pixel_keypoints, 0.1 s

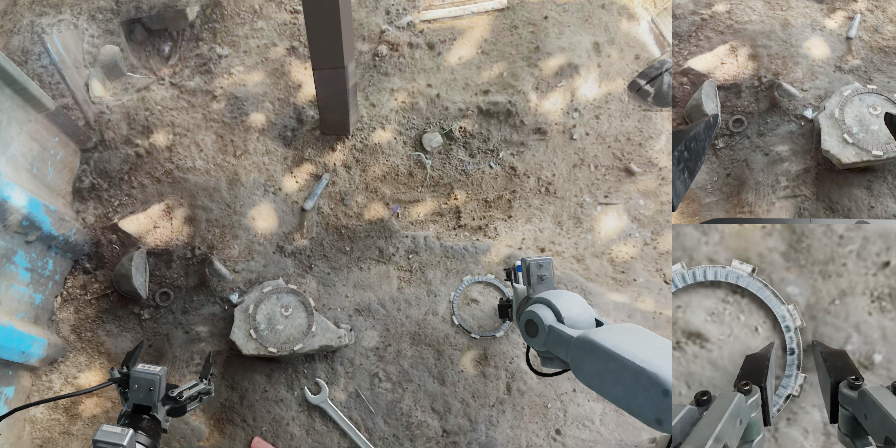R 324 145 1206, 6 3 100, 99 -9 -6, 25. L -237 183 982, 12 -58 81, 99 14 -4, 101. Camera 1222, 0 -30 -96

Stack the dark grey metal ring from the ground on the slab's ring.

R690628501664619500686616501
